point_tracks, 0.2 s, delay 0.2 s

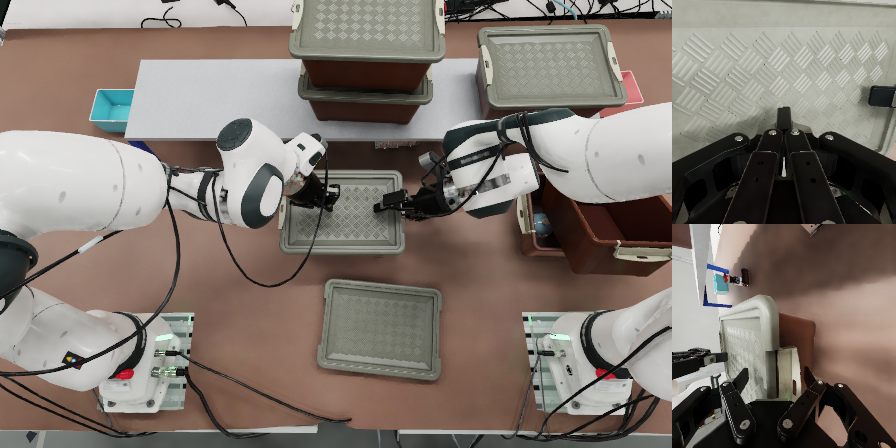R 121 -25 1001, -75 22 63, 66 26 70, 88. L -17 -41 954, 43 31 85, 90 -13 -41, 1. Camera 1036, -3 -32 -95
0: (427.5, 201.9, 0.926)
1: (371.7, 208.0, 0.963)
2: (396.7, 219.9, 1.039)
10: (303.8, 187.2, 0.852)
11: (332.8, 206.0, 0.949)
12: (325.0, 207.2, 0.958)

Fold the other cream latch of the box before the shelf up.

0: (427.2, 200.9, 0.917)
1: (370.7, 206.7, 0.953)
2: (395.9, 218.8, 1.030)
10: (302.9, 187.4, 0.849)
11: (331.9, 206.1, 0.947)
12: (324.3, 207.4, 0.956)
